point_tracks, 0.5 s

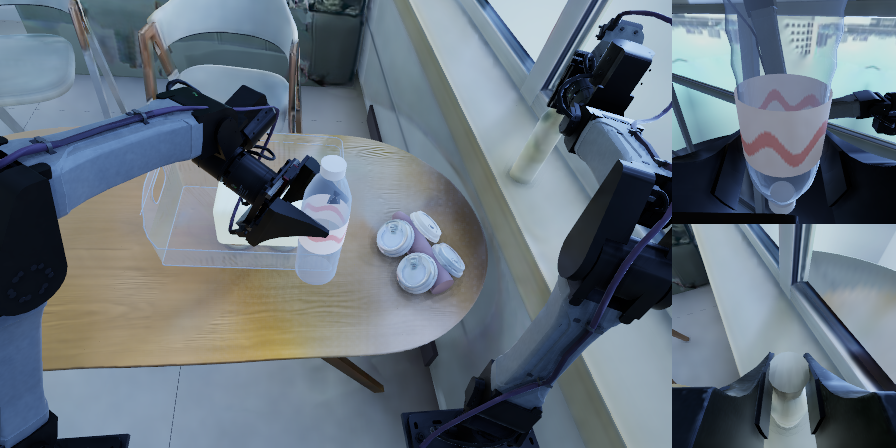R 444 -252 780, 32 -61 72, 94 32 -14, 28. L -11 -12 558, 80 59 9, 41 -65 64, 63. Camera 679, 12 -63 -76
0: (576.1, 118.0, 0.693)
1: (557.1, 87.7, 0.783)
2: (582.6, 94.7, 0.776)
10: (255.4, 162.1, 0.547)
11: (340.1, 196.8, 0.584)
12: (314.3, 235.8, 0.531)

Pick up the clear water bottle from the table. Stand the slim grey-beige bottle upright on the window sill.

0: (576.8, 119.6, 0.699)
1: (567.9, 87.6, 0.781)
2: (578.6, 90.7, 0.779)
10: (254.2, 160.6, 0.543)
11: (333.7, 204.2, 0.568)
12: (320.4, 224.5, 0.541)
